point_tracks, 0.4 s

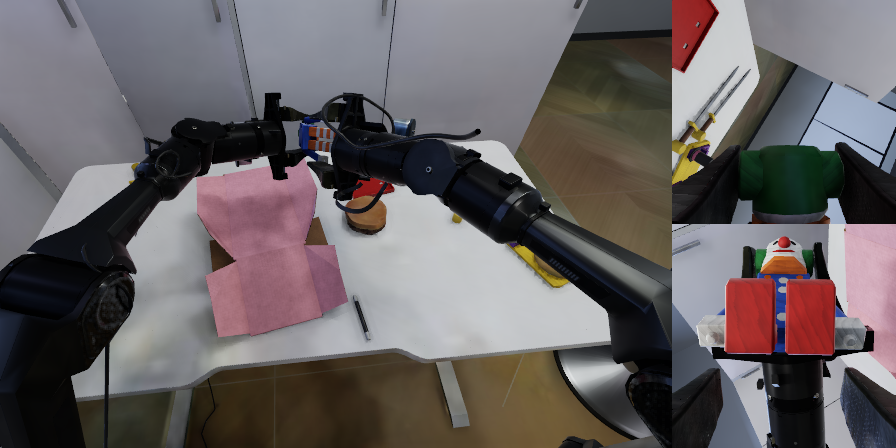R -26 -126 529, -62 -32 72, -8 94 34, 64. L -52 -167 642, 72 -26 65, -3 -94 -34, 49. Camera 607, 0 -65 -76
0: (373.3, 154.8, 0.443)
1: (320.6, 112.5, 0.515)
2: (316.9, 168.4, 0.543)
10: (250.8, 140.5, 0.564)
11: (306.5, 114.4, 0.630)
12: (308.8, 152.9, 0.654)

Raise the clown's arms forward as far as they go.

0: (378.6, 150.2, 0.468)
1: (328.5, 111.5, 0.543)
2: (325.2, 165.2, 0.571)
10: (250.7, 141.1, 0.566)
11: (306.5, 126.8, 0.640)
12: (307.4, 141.5, 0.649)
